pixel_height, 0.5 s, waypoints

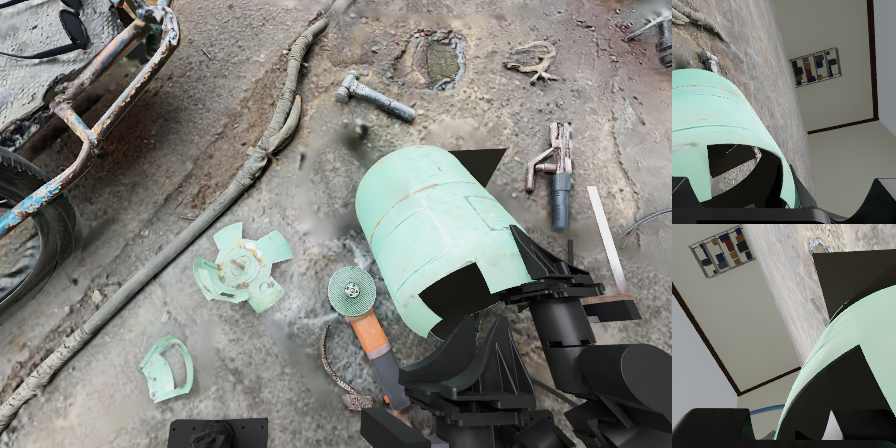R 260 367 81, -6 15 99, -37 91 -16, 15. L 199 349 -36, 7 7 99, 27 -96 5, 47. Camera 678, 4 97 25, 100 -4 0

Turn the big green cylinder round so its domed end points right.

R511235311500500500486 L497299320501482489495
